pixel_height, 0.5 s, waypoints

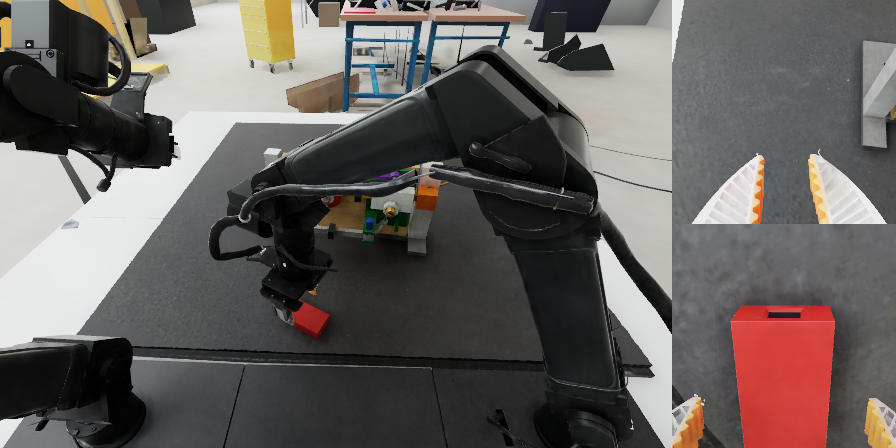R -59 438 307, 0 100 -2, 49 2 87, 66. L -270 223 439, 3 63 78, 100 1 -5, 18. Camera 487, 0 65 76, 100 0 0

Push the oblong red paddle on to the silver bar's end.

R302312018502501501501 L169155262499501500501
